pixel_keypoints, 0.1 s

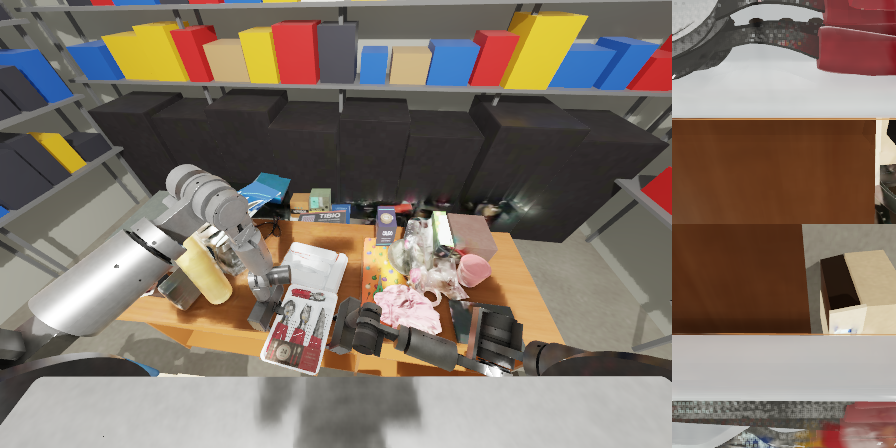R -17 409 864, -40 55 73, -25 71 -67, 96. L -242 367 903, 2 69 73, -25 71 -66, 96. Base. Camera 928, -2 -69 -72

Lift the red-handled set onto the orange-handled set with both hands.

R509649494498640490491682499 L432618494432662490445615499 B500500500
